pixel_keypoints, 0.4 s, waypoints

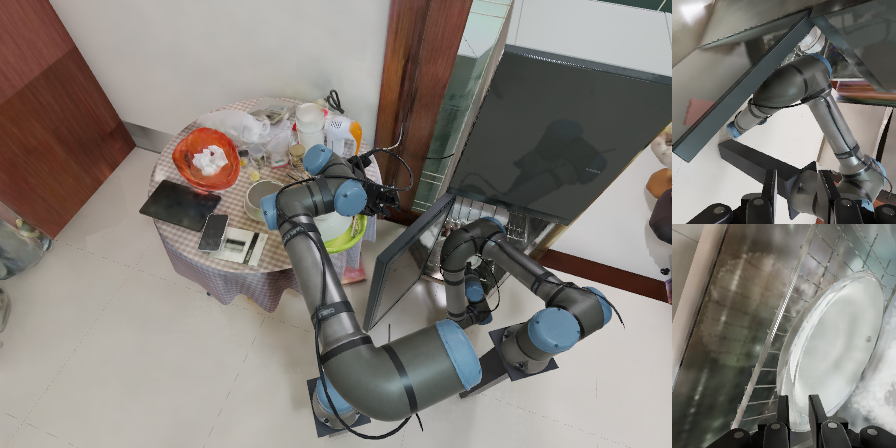R 654 227 1888, 23 -20 95, -15 -97 -17, 17. L 160 -39 1080, 67 34 66, 73 -42 -54, 32. Camera 1786, 1 -54 -84

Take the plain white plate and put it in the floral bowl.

R633592474631592477630568473 L530454499562474502549484497
